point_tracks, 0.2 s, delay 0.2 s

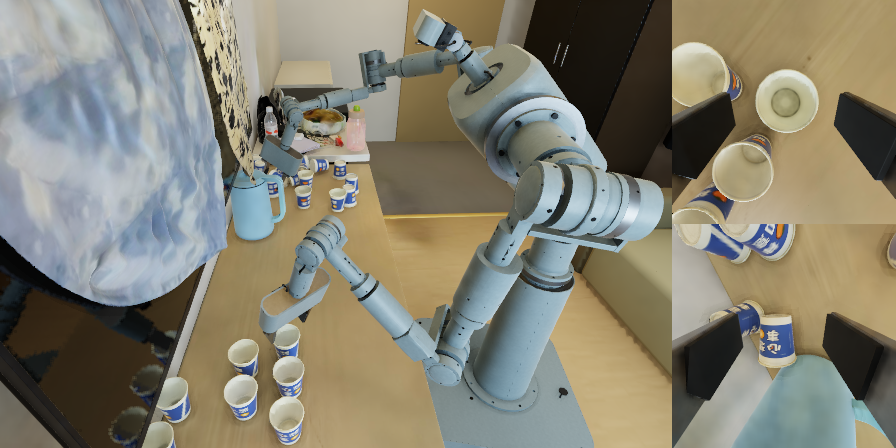R -253 -166 1455, -38 65 65, 83 55 -7, 66. L -117 239 868, -23 62 75, 74 -39 55, 83. Camera 813, 0 -83 -57
0: (280.3, 158.3, 1.376)
1: (262.8, 175.9, 1.458)
2: (280.6, 187.7, 1.452)
10: (293.7, 302.6, 0.777)
11: (303.4, 314.4, 0.896)
12: (267.6, 338.1, 0.840)

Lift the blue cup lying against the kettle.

0: (275.4, 162.6, 1.371)
1: (258.2, 180.1, 1.452)
2: (275.9, 191.8, 1.446)
10: (293.8, 302.6, 0.778)
11: (303.5, 314.4, 0.896)
12: (267.7, 338.0, 0.840)
